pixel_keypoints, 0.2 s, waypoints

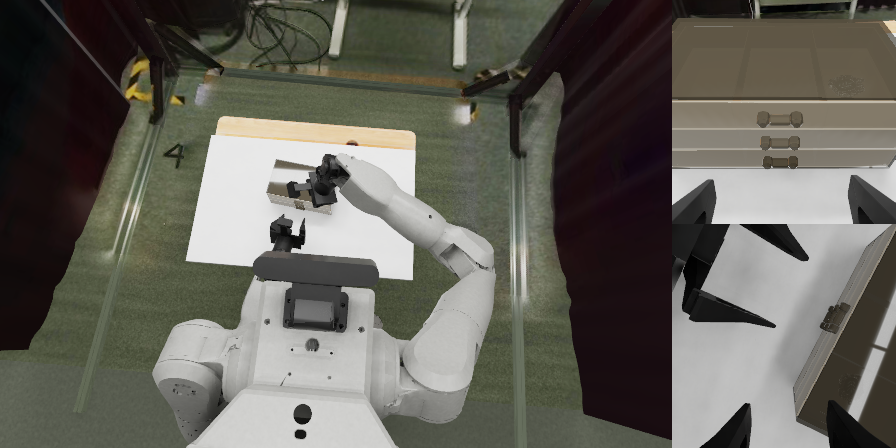R -66 -75 1150, -33 36 87, -24 -93 29, 40. L -143 -16 1249, 21 -76 61, 97 21 -7, 68. Camera 1292, 0 -30 -95

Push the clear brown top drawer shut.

R491437500481479499477449501 L447536500471497500444488500
